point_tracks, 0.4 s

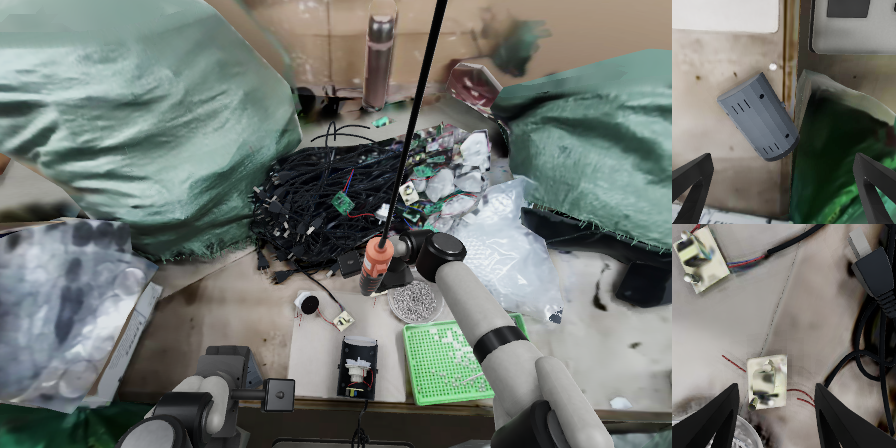R 86 120 771, -25 56 79, -26 -82 51, 47. L -166 277 575, 1 45 89, -1 89 -45, 89. Camera 788, -2 -46 -89
0: (397.2, 251.8, 0.677)
1: (380.6, 294.0, 0.754)
2: (370.9, 266.0, 0.788)
10: (208.5, 393.6, 0.468)
11: (227.6, 435.1, 0.551)
12: (237.5, 359.9, 0.600)

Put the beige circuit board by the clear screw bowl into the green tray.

0: (396.5, 256.4, 0.683)
1: (379.9, 298.3, 0.759)
2: (369.9, 270.1, 0.794)
